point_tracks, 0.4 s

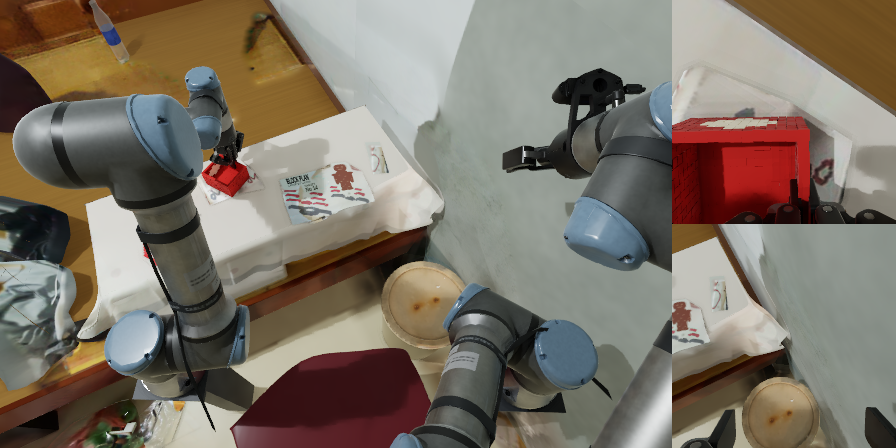R 341 -98 671, 0 2 100, 100 2 0, 87. L -312 -184 1184, 2 51 86, 51 -75 43, 7. Camera 963, -2 -51 -86
0: (576.9, 152.8, 0.551)
1: (502.9, 166.5, 0.671)
2: (565.4, 167.9, 0.670)
10: (222.9, 135.9, 1.081)
11: (236.3, 160.6, 1.190)
12: (230.7, 166.6, 1.178)

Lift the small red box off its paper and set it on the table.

10: (221.6, 128.7, 1.056)
11: (234.7, 155.3, 1.164)
12: (230.4, 159.9, 1.155)
